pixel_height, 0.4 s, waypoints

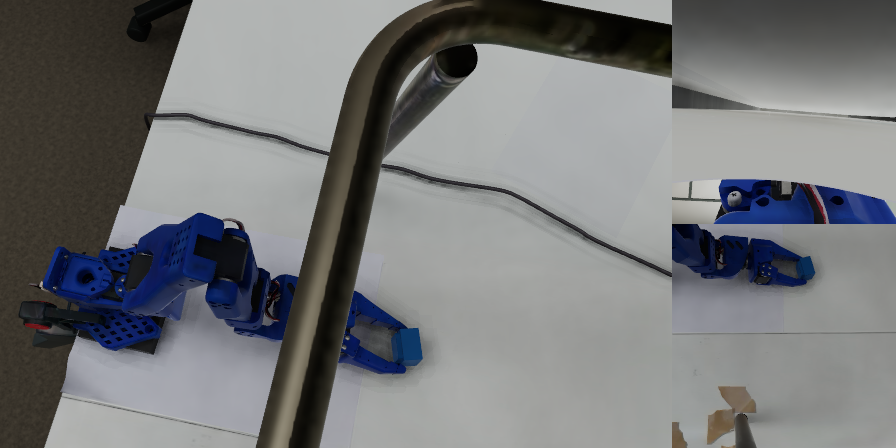R 62 670 116, 93 35 -15, 13 8 99, 33. Camera 688, 0 94 35, 100 0 0

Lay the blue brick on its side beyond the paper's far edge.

R398348012501500500522
